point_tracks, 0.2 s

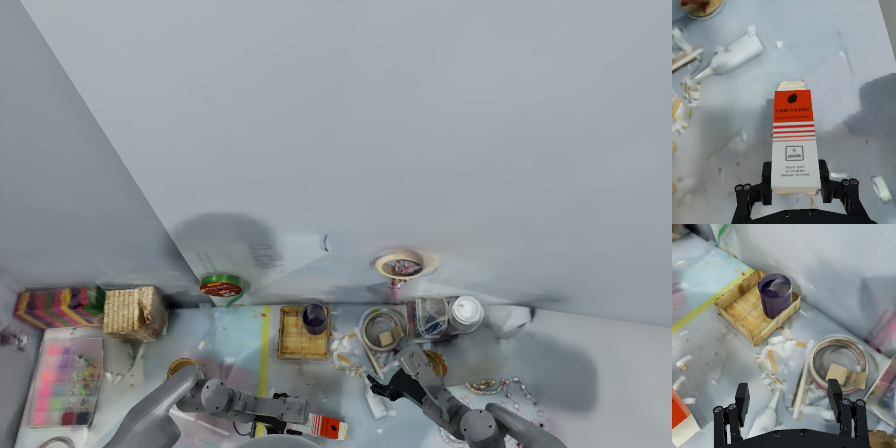R 103 295 1118, -57 -26 78, 71 -63 32, 70. L -84 411 1138, 62 41 67, -11 89 -45, 39. Camera 1278, -2 -46 -89
0: (427.6, 397.2, 1.025)
1: (371.3, 383.4, 1.104)
2: (401.1, 352.4, 1.133)
10: (254.5, 410.2, 1.058)
11: (293.7, 435.6, 1.125)
12: (297.6, 406.2, 1.151)

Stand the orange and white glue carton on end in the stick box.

0: (427.6, 397.2, 1.025)
1: (371.2, 383.5, 1.104)
2: (401.1, 352.3, 1.133)
10: (261.2, 393.4, 1.043)
11: (292.6, 414.7, 1.125)
12: (296.0, 405.1, 1.133)
